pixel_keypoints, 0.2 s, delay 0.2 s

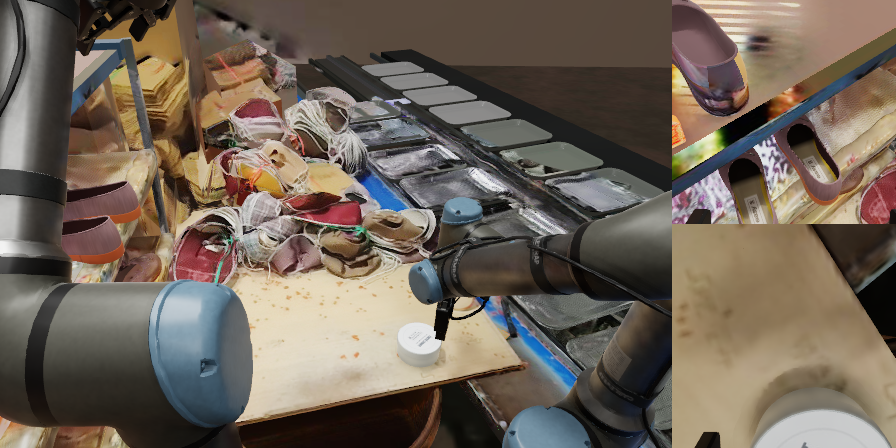R 245 232 1159, 1 85 53, -34 50 -79, 87. L -323 -256 721, -62 39 68, 50 -47 73, 88. Camera 910, 0 -84 -54

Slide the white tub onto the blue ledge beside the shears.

R557600514551634518557687509 L304145500304220500242244500
